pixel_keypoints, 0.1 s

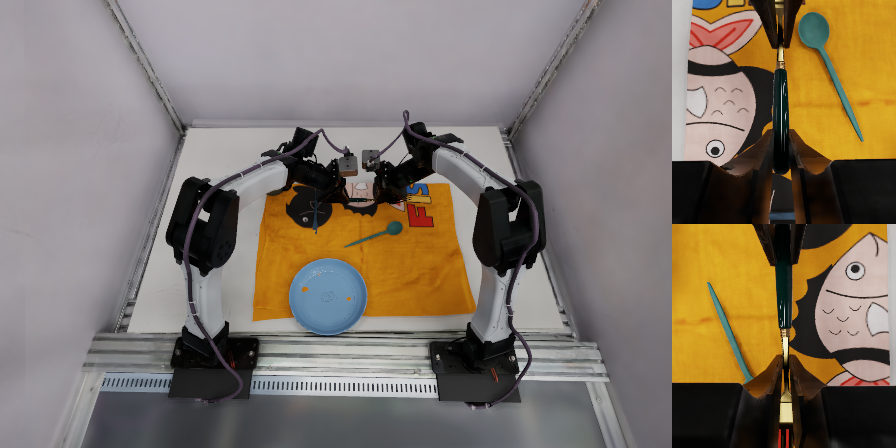R 112 -69 897, -72 34 60, 3 -86 51, 7. L 27 -72 895, 85 27 46, -1 87 -49, 13. Camera 850, 0 -49 -87

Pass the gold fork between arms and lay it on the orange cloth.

R579435499541466502541457497 L471439500510477488510445511
